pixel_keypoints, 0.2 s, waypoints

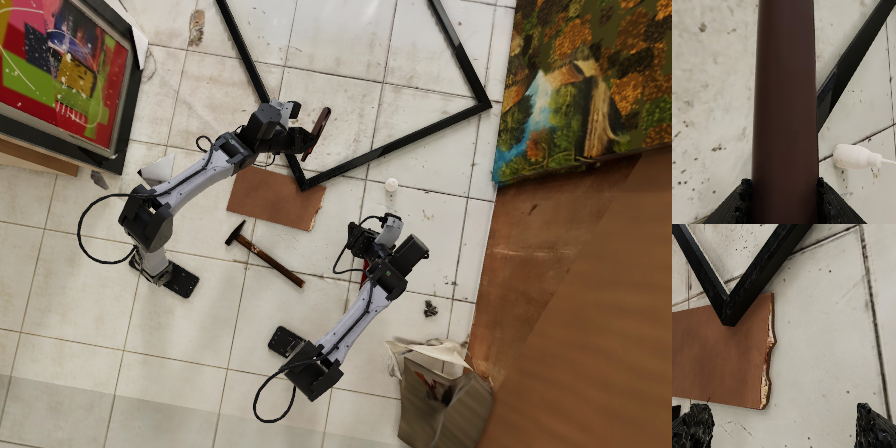R 62 15 1159, -36 -56 75, 77 28 58, 60. L -68 -224 1196, 74 -16 65, 67 18 -72, 27. Camera 1302, 0 -9 -100

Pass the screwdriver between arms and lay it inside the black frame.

R536591509509549533539563516 L445375510473368539467367518
